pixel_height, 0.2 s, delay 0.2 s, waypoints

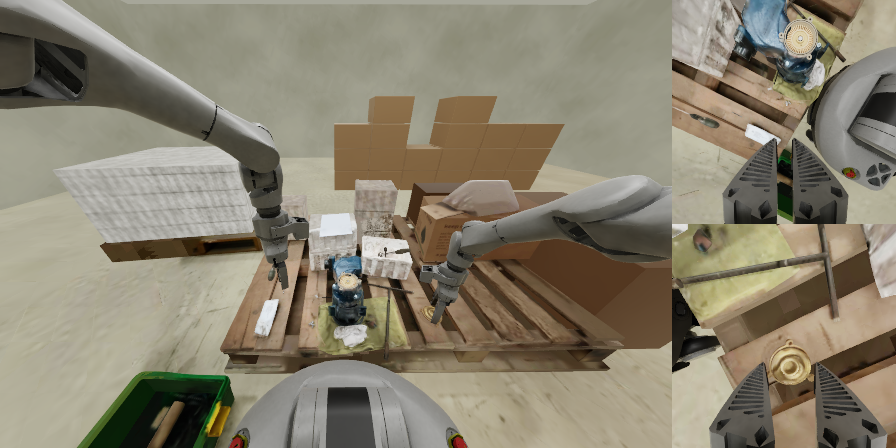R 396 687 484, -4 100 0, 40 2 92, 81. L -165 449 420, 0 100 -1, 47 0 -88, 26. Base. Camera 707, 0 50 87, 100 0 0

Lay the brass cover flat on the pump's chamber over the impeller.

R433312014500500500501 L283281258500500499501 B500500500
